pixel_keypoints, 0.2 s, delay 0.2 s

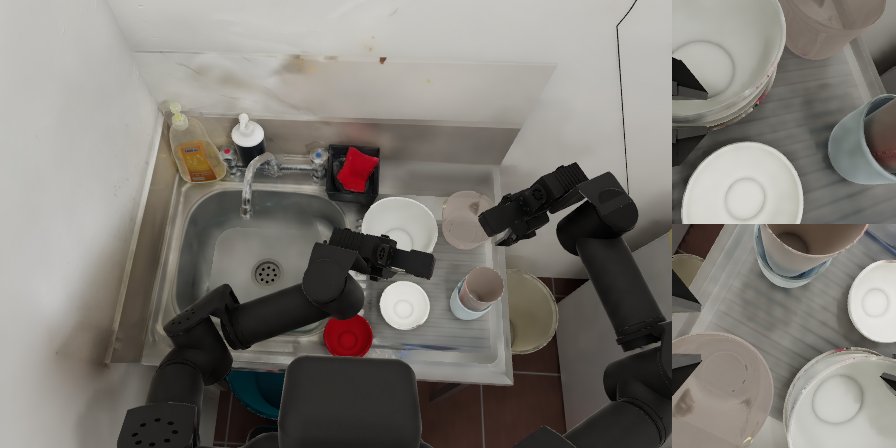R 337 16 1151, -24 39 89, -45 -86 25, 32. L 119 83 1174, 39 19 90, -25 96 -10, 20. Camera 1332, 1 -39 -92

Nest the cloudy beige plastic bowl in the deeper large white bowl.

R690478507666532505651496507 L535546495551575495557544496
